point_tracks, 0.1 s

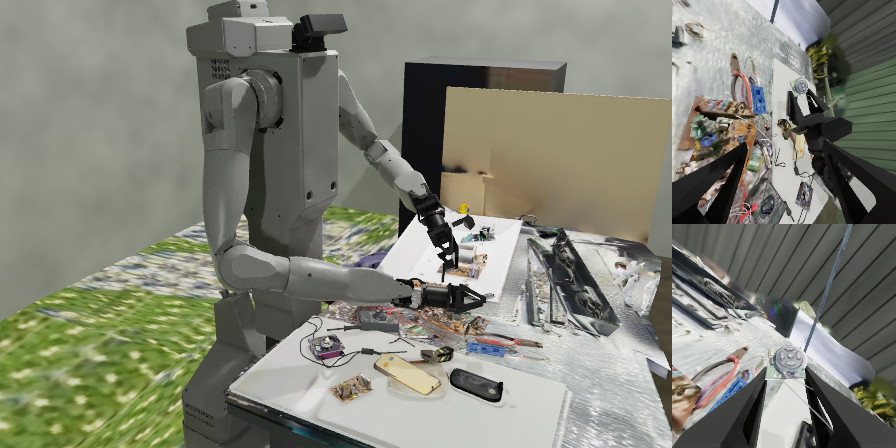R 381 205 1564, 99 9 -7, -4 -27 -96, 43. L 334 100 1702, 26 77 -58, -36 -48 -80, 89. Base. Head 0 68. Camera 888, 0 -94 -34
0: (434.6, 296.9, 1.573)
1: (477.9, 303.2, 1.594)
2: (482.5, 299.7, 1.534)
10: (436.9, 226.5, 1.772)
11: (448.0, 250.3, 1.658)
12: (455.8, 266.6, 1.745)
base: (0.000, 0.000, 0.000)
head: (0.000, 1.181)

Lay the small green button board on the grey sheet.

0: (436.1, 302.7, 1.546)
1: (480.5, 310.3, 1.562)
2: (484.3, 308.8, 1.511)
10: (436.1, 228.0, 1.767)
11: (444.6, 252.3, 1.653)
12: (454.7, 268.5, 1.739)
